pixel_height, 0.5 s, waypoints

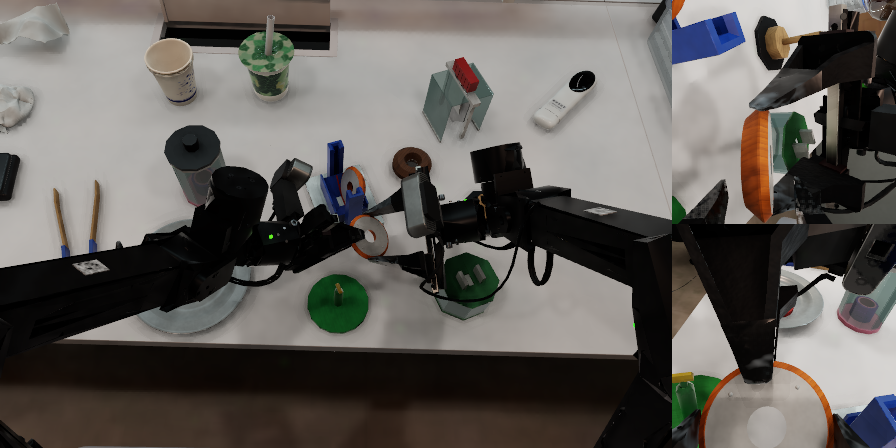R 64 639 321, -95 31 -3, -7 -12 99, 64. L 29 629 310, 87 43 26, 46 -88 -9, 34. Camera 737, 2 88 47, 100 -2 0

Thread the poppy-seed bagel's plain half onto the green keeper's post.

R384246110497500483496 L298246114521510518499
